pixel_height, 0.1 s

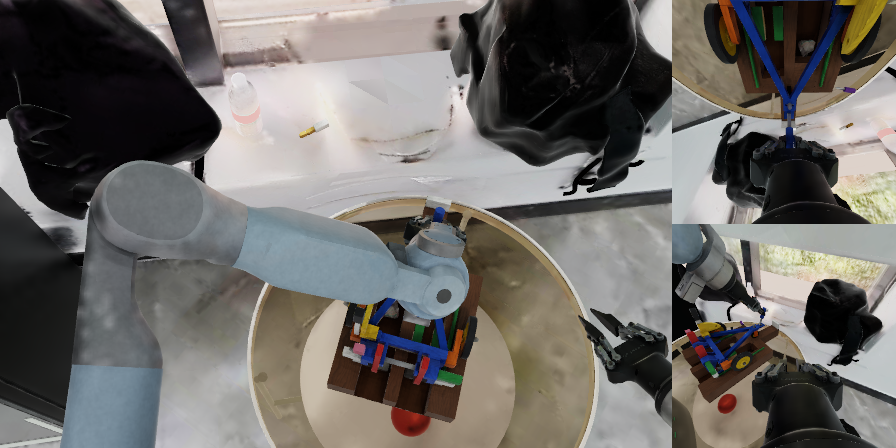R 373 966 273, -31 61 73, 88 -12 47, 20. L 167 1022 453, 18 77 61, -96 -1 28, 16. Camera 1232, 0 92 40, 100 0 0

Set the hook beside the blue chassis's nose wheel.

R589317266500500500499 L437217206493499501497
